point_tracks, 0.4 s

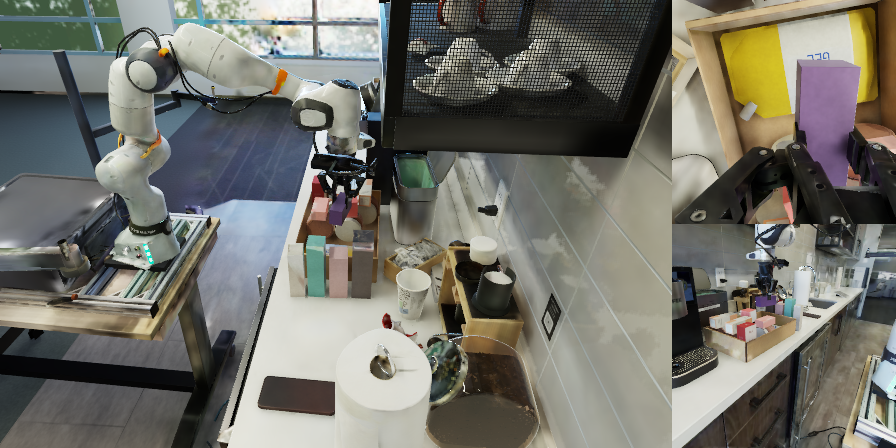R 14 -60 1285, -2 85 53, -96 -17 23, 33. Camera 862, 0 -83 -55
0: (342.1, 165.4, 1.222)
1: (349.7, 204.7, 1.279)
2: (332.2, 201.9, 1.291)

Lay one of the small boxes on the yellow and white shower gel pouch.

0: (338.4, 186.5, 1.230)
1: (341.6, 222.7, 1.296)
2: (334.8, 222.3, 1.298)
